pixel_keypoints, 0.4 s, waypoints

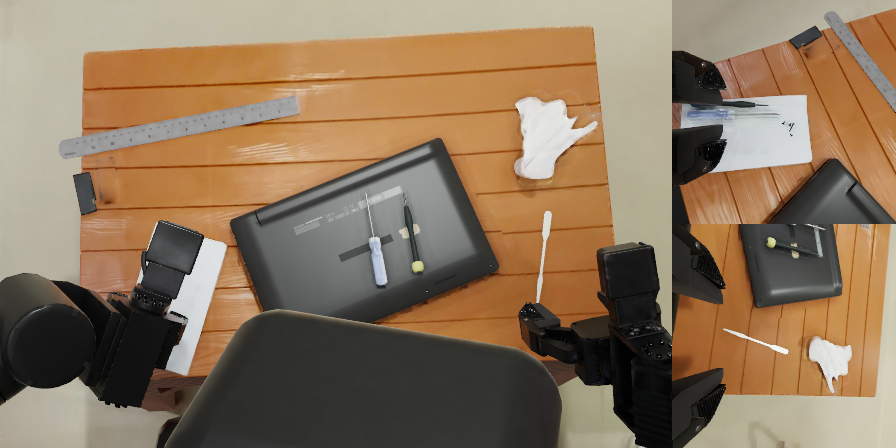R 273 89 1011, -9 -28 95, 98 -18 4, 70. L -233 109 1054, -16 -5 98, 92 35 17, 22. Camera 1106, 0 -23 -97

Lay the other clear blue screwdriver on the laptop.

R770675500691624500769601500 L318606531336594527310580529
